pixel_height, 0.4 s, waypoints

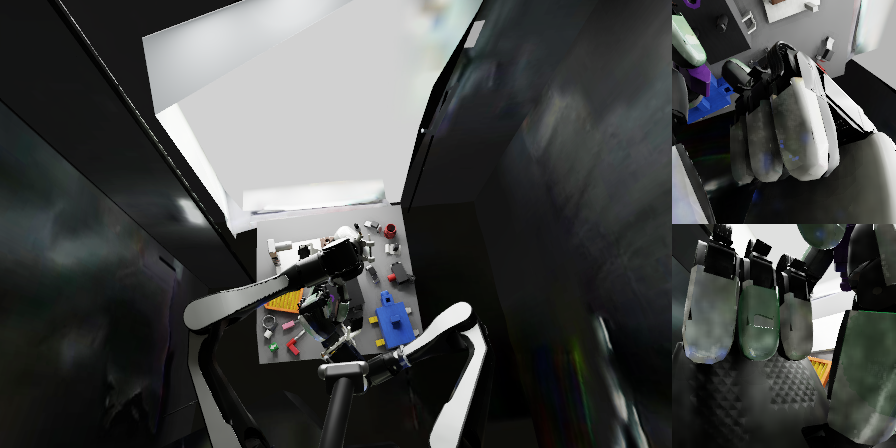R -19 958 299, 32 22 92, 92 13 -36, 12, tips 48 86 67, 52 52 73, 23 78 2, 36 76 -13, 48 75 -28. L -18 950 308, 3 89 -46, 27 44 86, 27, tips 30 -102 65, 35 -52 70, 9 -85 -1, 27 -83 -16, 40 -82 -29. Camera 1189, -2 90 43, 100 2 0

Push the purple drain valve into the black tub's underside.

R336279231500500499488t500501500i500500500 L336277233500500500495t500500500i500500500
